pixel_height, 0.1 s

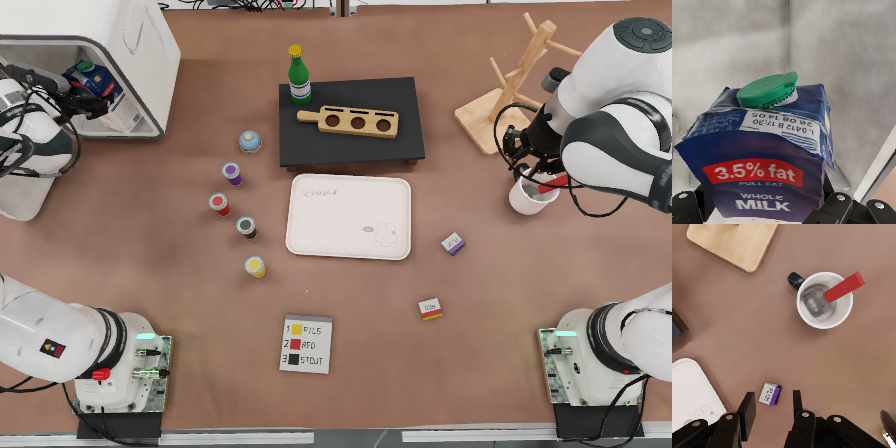R 358 774 408, 0 100 0, 87 0 -49, 36. L -584 858 660, 30 58 75, 93 0 -37, 77. Camera 1037, -1 94 35, 100 2 0

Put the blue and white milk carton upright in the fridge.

R523168263 L100086174499498501499
